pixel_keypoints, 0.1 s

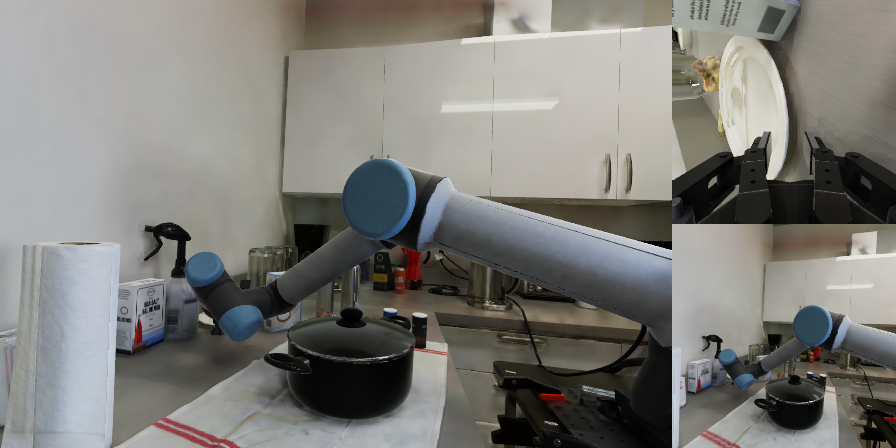R -304 267 895, -11 61 78, 3 79 -61, 30. Camera 320, 4 -100 0

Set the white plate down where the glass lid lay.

R385619518393635513391657519
